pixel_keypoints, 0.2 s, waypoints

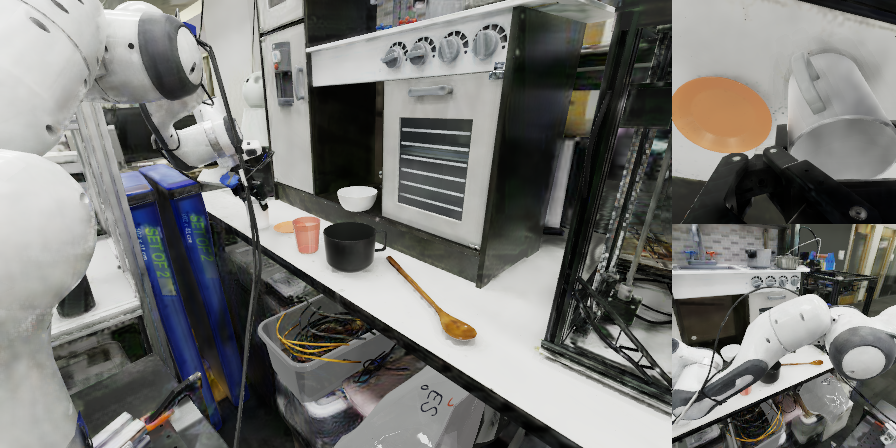R -252 -55 1060, 25 76 60, -82 -16 55, 72. Camera 384, -3 -94 -35

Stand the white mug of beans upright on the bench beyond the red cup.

R408429506429477517417475495
